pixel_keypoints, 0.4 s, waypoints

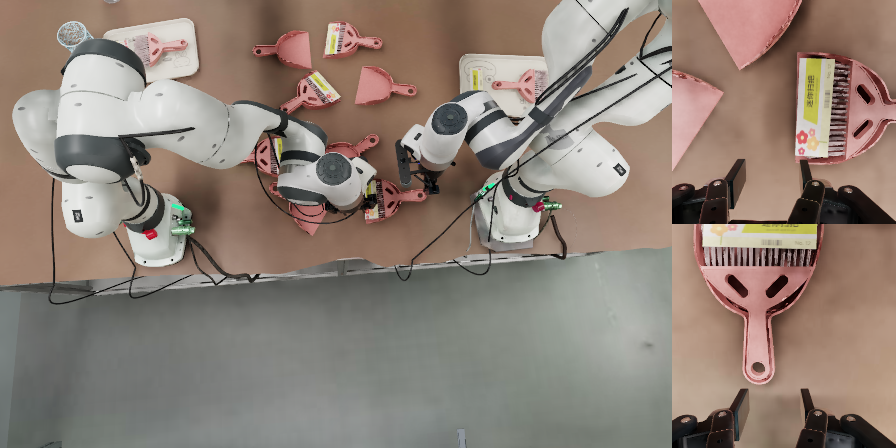R 260 -124 1128, 8 25 97, -11 -96 26, 48. L 53 -40 1117, 16 20 97, 98 -12 -14, 51. Camera 1161, -1 -22 -98

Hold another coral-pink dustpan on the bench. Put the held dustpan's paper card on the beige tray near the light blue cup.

R596426504591465505587428504 L513463500532477499505482501
